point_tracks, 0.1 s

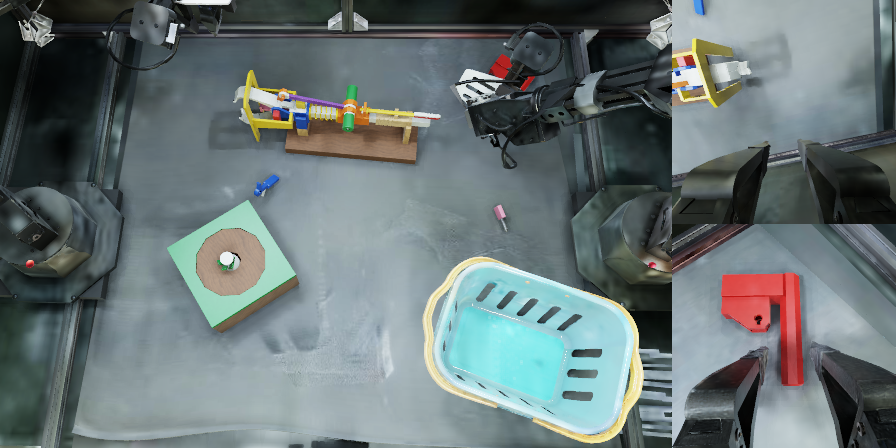R 303 -222 939, 44 -34 83, 81 56 -19, 31. L -203 -301 830, 2 32 95, -97 -24 10, 24. Camera 862, -2 -32 -95
0: (496.4, 108.3, 0.840)
1: (496.8, 89.4, 0.944)
2: (522.2, 104.5, 0.935)
10: (181.5, -31.4, 0.717)
11: (191.0, 25.7, 0.832)
12: (217.8, 31.4, 0.828)

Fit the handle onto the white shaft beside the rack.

0: (496.3, 110.1, 0.852)
1: (497.1, 91.4, 0.956)
2: (522.2, 106.6, 0.946)
10: (181.5, -31.5, 0.716)
11: (191.4, 25.8, 0.832)
12: (217.3, 31.2, 0.828)
